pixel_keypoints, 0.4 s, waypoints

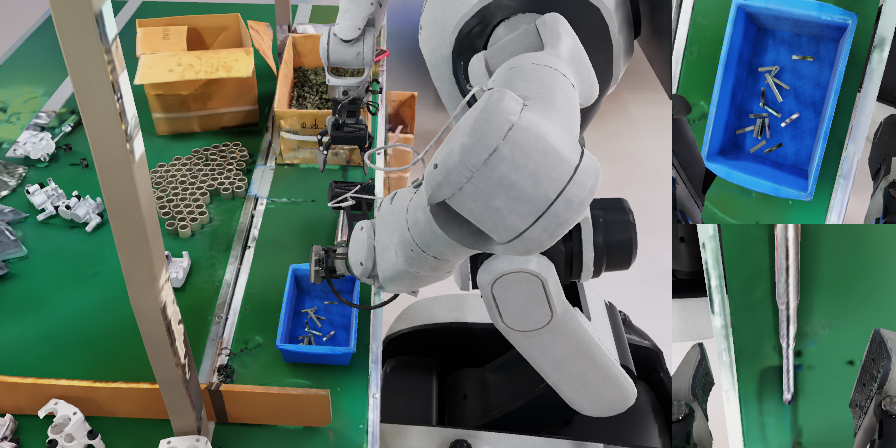R 16 -106 1318, -3 96 27, -100 -5 7, 83. L 13 70 1059, -25 14 96, 97 4 24, 95. Camera 911, 0 -76 -65

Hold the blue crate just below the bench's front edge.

done
